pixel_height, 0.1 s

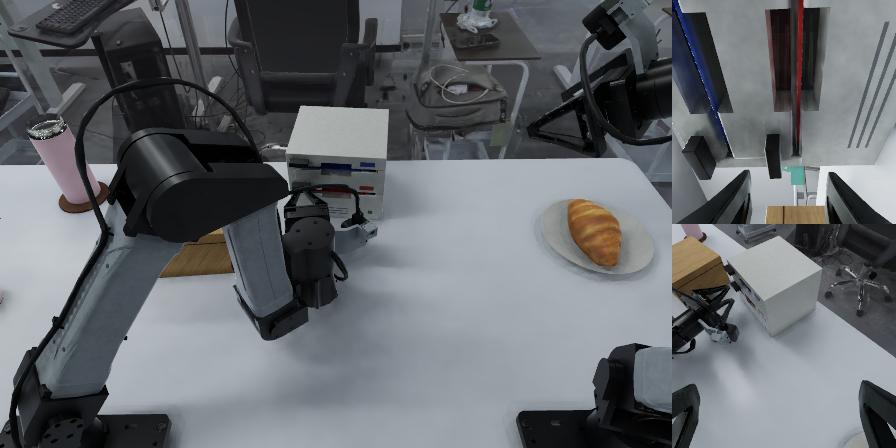R 254 275 453, -63 55 54, 66 2 75, 97. L -63 494 539, -15 2 99, -3 100 -2, 44. Camera 563, -1 71 70, 100 2 0

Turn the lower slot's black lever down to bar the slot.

R558111288500500500501 L302193077501499500501
